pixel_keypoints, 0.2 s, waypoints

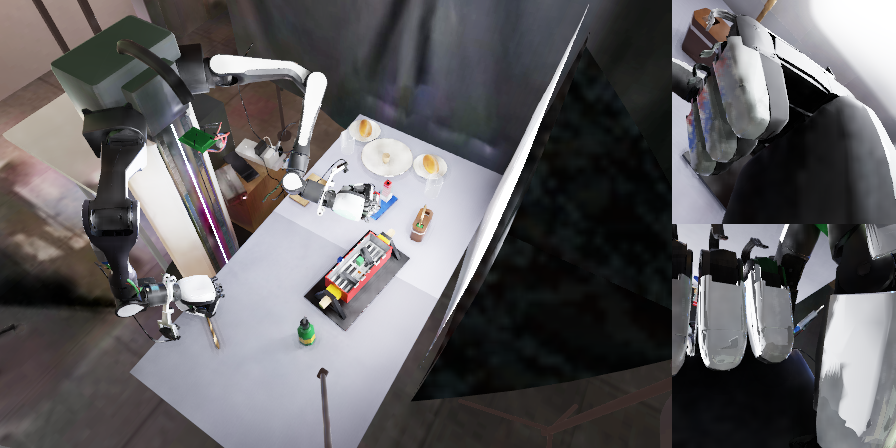R -381 238 1228, -14 28 95, -91 33 -23, 9, tips 34 87 69, 35 51 74, 22 74 4, 40 70 -7, 51 71 -24. L 102 -96 1314, 44 0 90, 75 55 -36, 30, tips 35 -97 83, 36 -40 84, 20 -70 21, 33 -71 6, 48 -69 -7. Camera 1161, 0 -56 -83

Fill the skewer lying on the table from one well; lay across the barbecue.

R360610484370616485363620487 L524442509549462503528434513t498490502i499511503
